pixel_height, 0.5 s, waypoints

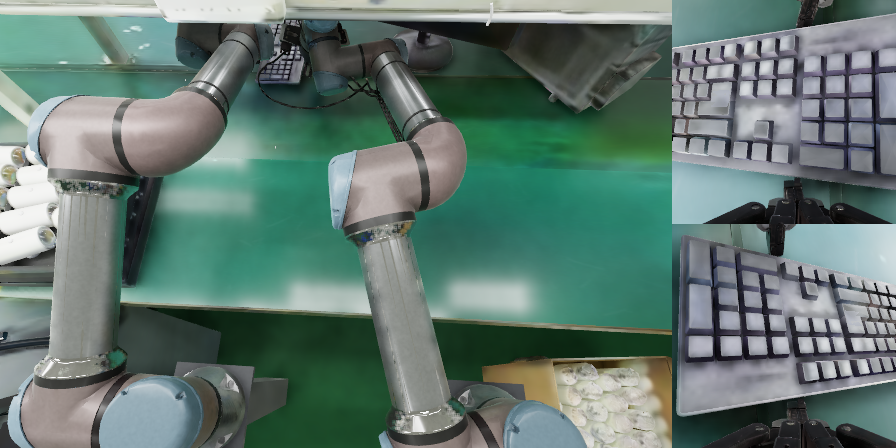R -102 745 865, -19 85 50, 23 -45 86, 1. L -272 747 885, 24 92 32, -4 34 -94, 1. Camera 768, -3 91 40, 100 3 0

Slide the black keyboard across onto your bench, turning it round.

R308064023500500500499 L258061021500500500499
